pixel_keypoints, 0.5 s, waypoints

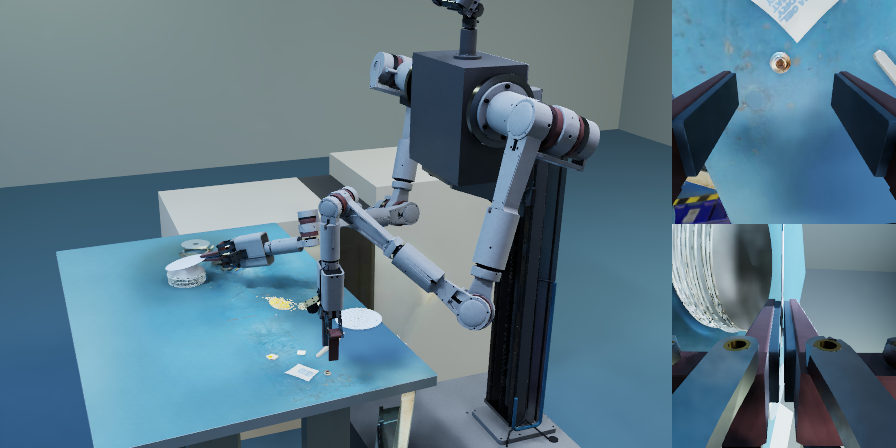R -350 89 2135, -91 13 40, -25 -94 -25, 2. L -12 266 1676, 0 94 34, -21 -33 92, 55. Camera 883, 0 -94 -34

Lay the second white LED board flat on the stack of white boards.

R408550502373567503370549501 L494609500491672502498699498
